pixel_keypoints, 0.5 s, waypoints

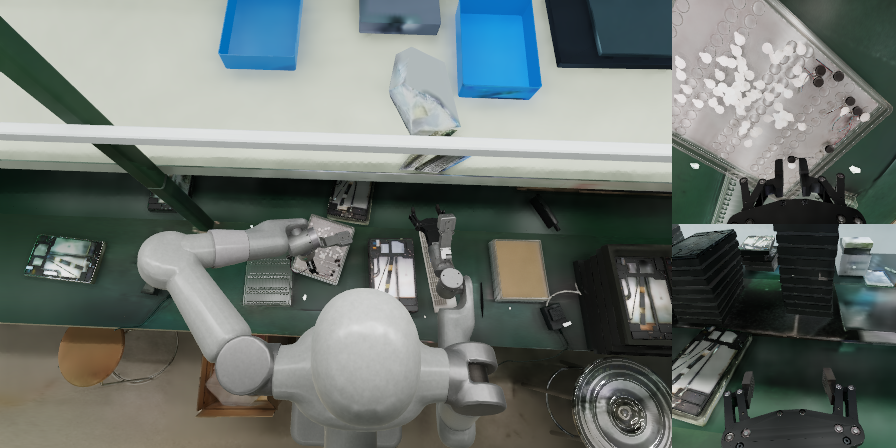R 284 -41 1149, -11 -82 57, 99 -12 2, 71. L -90 128 1234, 0 30 95, 38 88 -28, 16. Camera 1282, -1 -30 -95

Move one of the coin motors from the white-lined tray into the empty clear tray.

L471545509476562509473552507
